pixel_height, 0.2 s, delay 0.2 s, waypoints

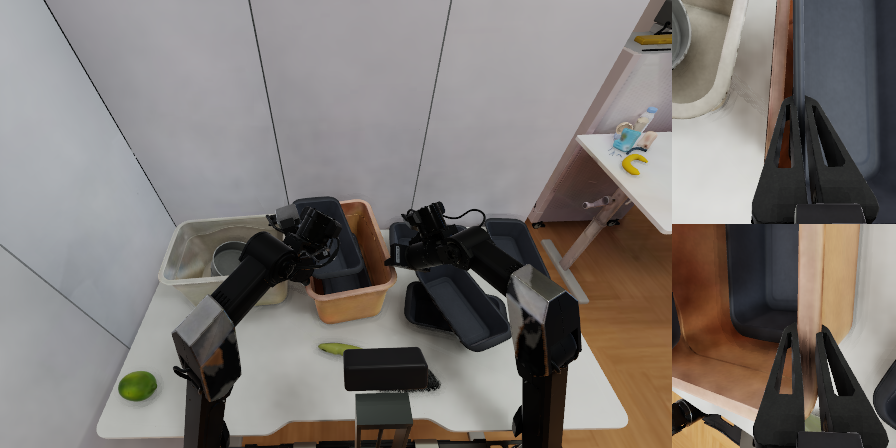R 115 641 472, -52 76 38, 85 50 16, 12. L -92 563 461, -7 67 74, 95 -17 26, 7. Camera 815, -2 72 69, 100 3 0

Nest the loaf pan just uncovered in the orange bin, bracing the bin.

R390263174500500501488 L308247246501501503493
